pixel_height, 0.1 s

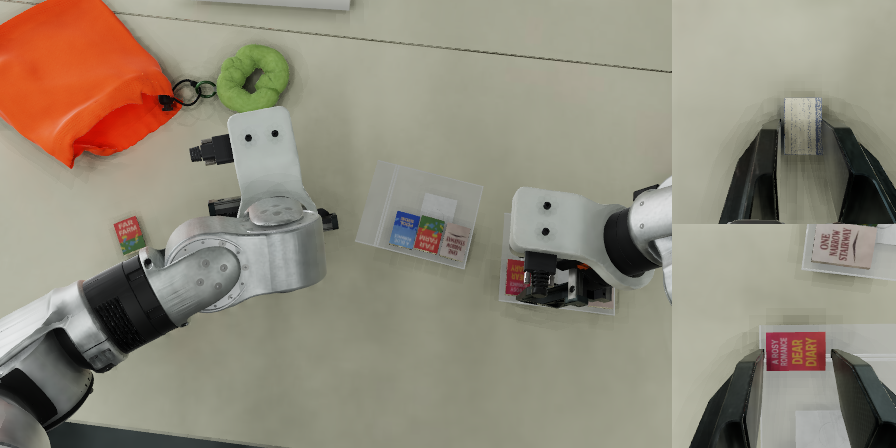R 165 671 216, -51 86 4, 13 3 99, 34. L -58 678 297, -12 80 59, 98 1 19, 20. Camera 689, 0 93 36, 100 0 0

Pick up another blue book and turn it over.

R530272025500500500512 L271190017500500500491
